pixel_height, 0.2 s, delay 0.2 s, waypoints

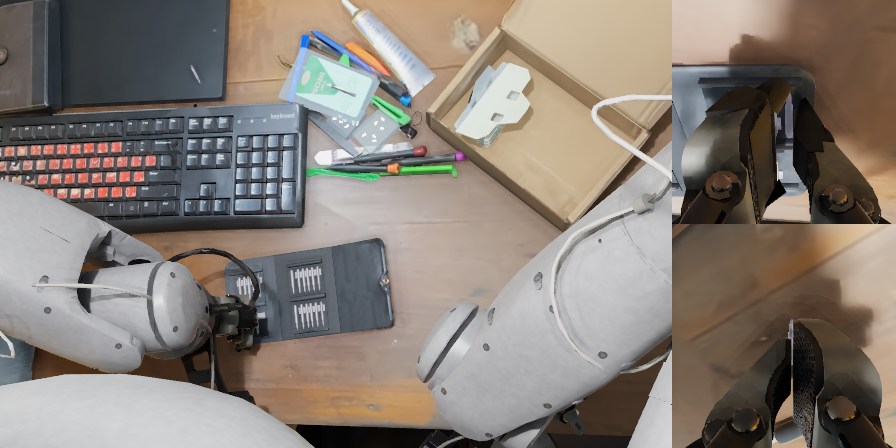R -18 840 -7, 0 100 -1, -82 0 57, 0. L -317 839 46, 0 100 0, -99 0 -11, 2. Camera 854, -22 96 18, 97 23 0

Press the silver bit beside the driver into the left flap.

R500370014501500500516 L234324014500499500498
